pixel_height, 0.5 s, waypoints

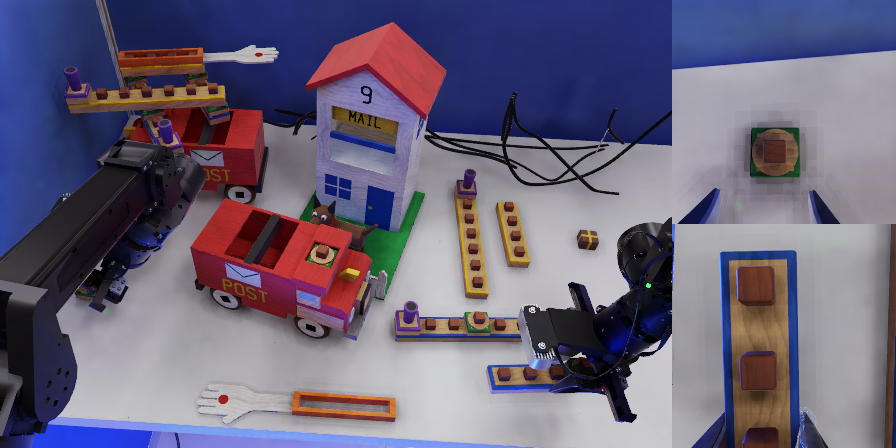R 289 645 354, -38 93 0, -2 0 100, 31. L -304 653 498, -60 80 9, 15 -1 99, 44. Camera 701, 2 73 68, 100 -3 0

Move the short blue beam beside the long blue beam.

R555374057499500503469 L102276048500500500501
